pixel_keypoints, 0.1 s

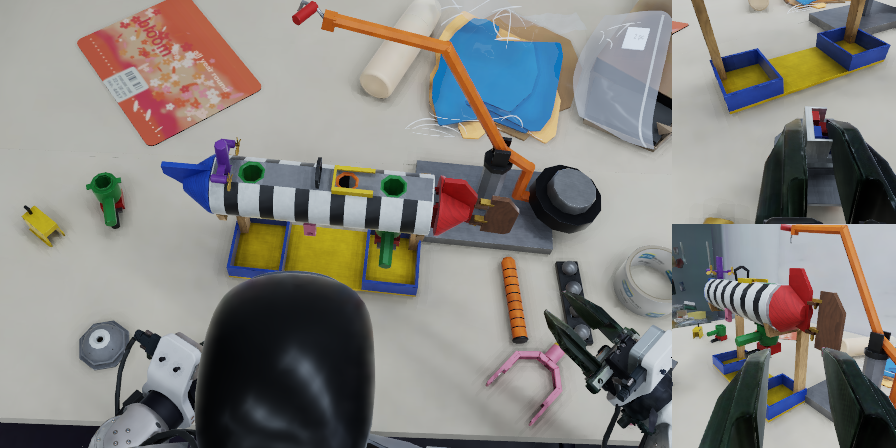R 236 90 759, -68 -71 17, 72 -61 34, 27. L -125 138 848, 54 -55 64, 83 47 -29, 13. Camera 893, 0 -50 -87

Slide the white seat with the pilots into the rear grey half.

R807755500708651499736604501 L326785506405684506386667504
